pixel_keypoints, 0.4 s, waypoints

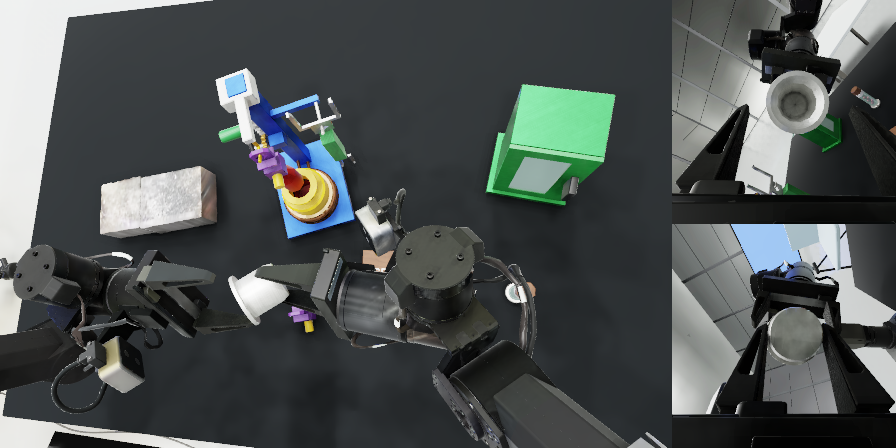R -65 62 457, -93 -12 34, 23 53 81, 42. L -114 78 464, 92 -1 -39, 31 63 71, 81. Camera 703, -23 -18 -96

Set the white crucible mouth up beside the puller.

R550622500434584539440596464 L321602487432648490386568481
